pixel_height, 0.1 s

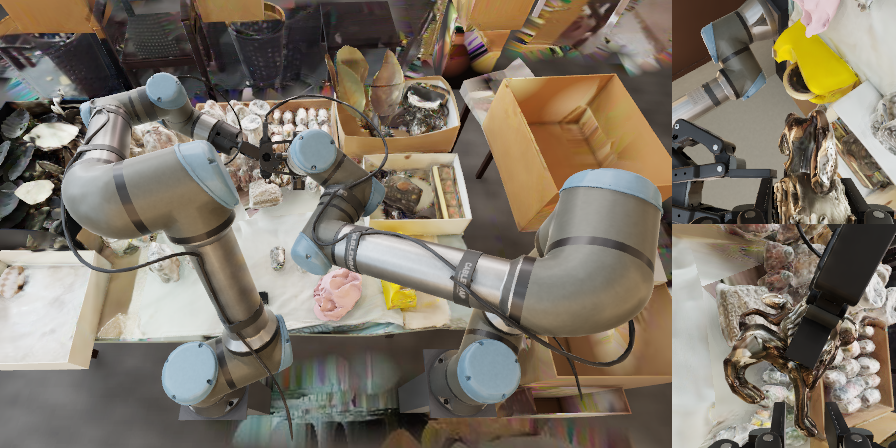R -95 764 591, -23 81 55, -1 -56 83, 29. L -142 793 610, 90 26 -36, -2 84 55, 47. Camera 1032, 1 88 48, 100 -1 0

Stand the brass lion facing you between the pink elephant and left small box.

R295163273500500500499 L277164239500500500459
